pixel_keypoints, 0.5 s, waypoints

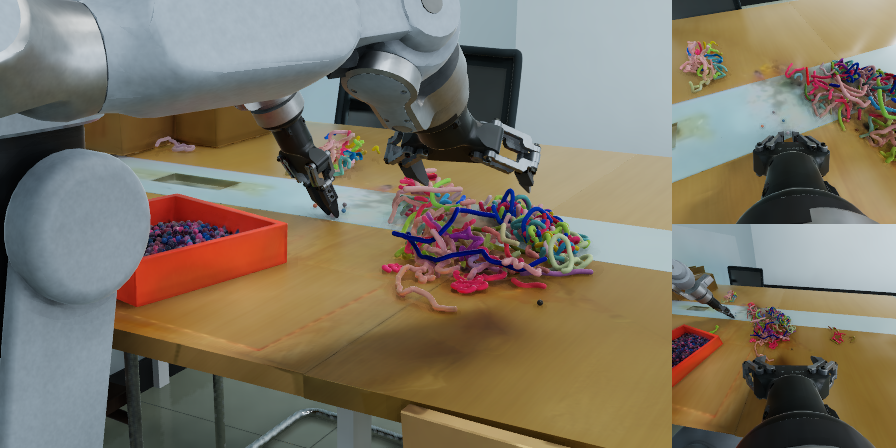R 141 -38 1035, 35 39 85, 91 8 -41, 102. L -7 -21 1577, 39 75 53, 63 20 -75, 19. Camera 416, -1 -96 -27

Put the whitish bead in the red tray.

L463388500499483505492478496
